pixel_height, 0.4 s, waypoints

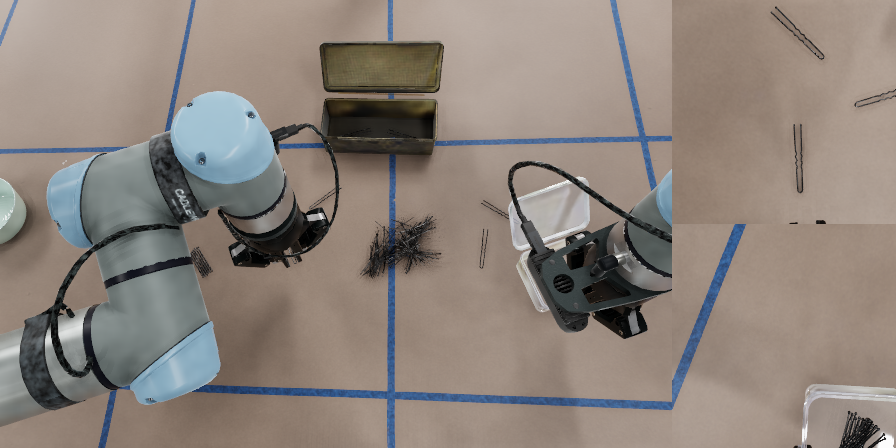R 247 637 152, 0 100 0, -32 0 95, 3. L -132 642 224, 0 100 1, 92 0 38, 15. Camera 706, -10 92 39, 99 10 0

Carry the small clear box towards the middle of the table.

R512328063500424501497 L286242029500500500501
